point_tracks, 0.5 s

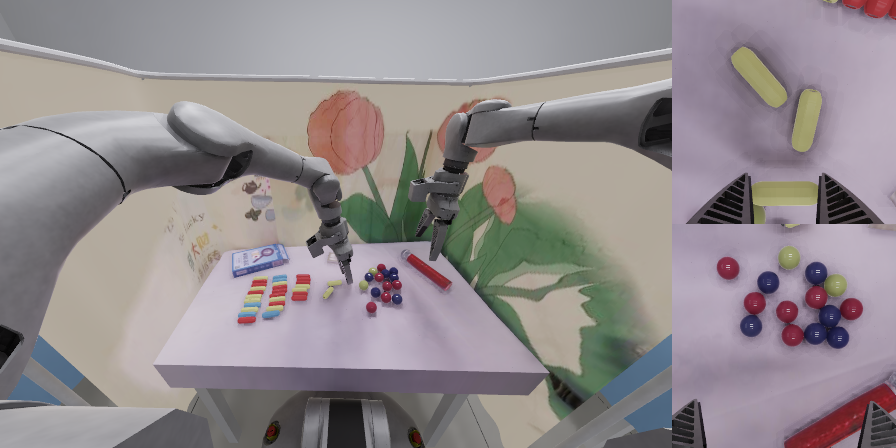R 283 67 658, -9 87 48, 3 -48 88, 119. L 39 187 755, 22 81 54, -32 -46 83, 50. Base. Camera 579, 1 -88 -48
0: (437.8, 211.1, 0.600)
1: (433.7, 259.0, 0.597)
2: (418.4, 233.7, 0.719)
10: (339.7, 251.0, 0.691)
11: (343.2, 269.4, 0.784)
12: (350.2, 282.1, 0.726)
base: (0.000, 0.000, 0.000)

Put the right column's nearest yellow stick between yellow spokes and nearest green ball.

0: (437.7, 211.0, 0.600)
1: (433.6, 258.9, 0.597)
2: (418.4, 233.6, 0.719)
10: (339.7, 257.8, 0.703)
11: (343.4, 275.7, 0.794)
12: (349.7, 287.7, 0.740)
